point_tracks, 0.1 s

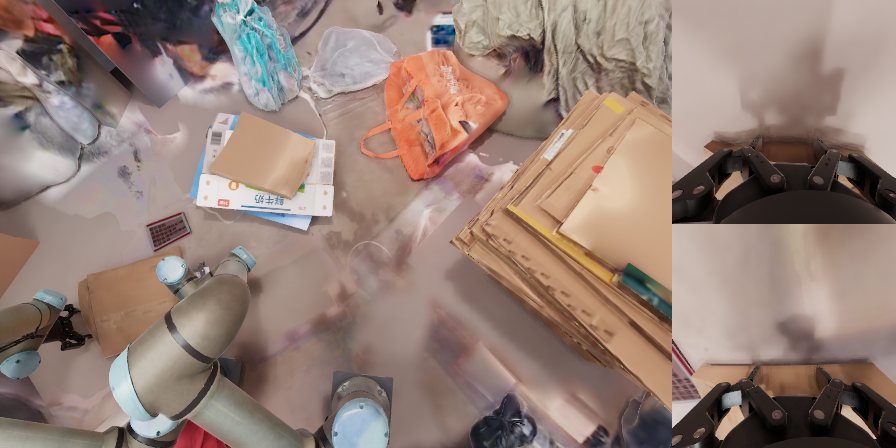R -511 218 1240, -25 32 92, 30 92 -24, 87. L -844 340 1237, 33 9 94, -46 -86 24, 83. Camera 1255, -6 -24 -97
0: (182.0, 281.6, 1.130)
1: (184.0, 272.6, 1.253)
2: (190.2, 302.9, 1.227)
10: (52.1, 329.8, 1.125)
11: (85.2, 309.5, 1.250)
12: (94.0, 337.3, 1.225)

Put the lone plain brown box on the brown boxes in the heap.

0: (179.4, 281.7, 1.115)
1: (181.6, 272.7, 1.238)
2: (187.9, 303.3, 1.212)
10: (48.6, 329.7, 1.111)
11: (82.4, 309.2, 1.236)
12: (91.3, 337.3, 1.211)
